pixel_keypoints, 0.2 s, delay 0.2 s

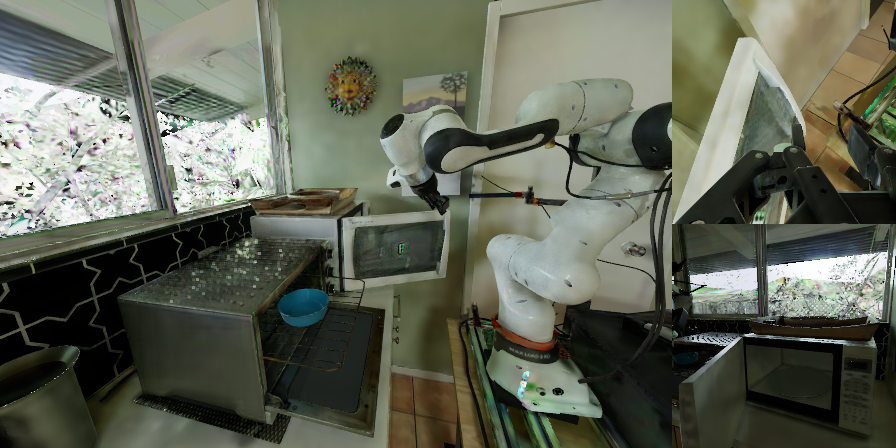R 333 -51 762, 59 52 62, 38 49 -78, 39. Camera 477, -4 -97 -23

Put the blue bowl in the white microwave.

R591444485600474477612483484
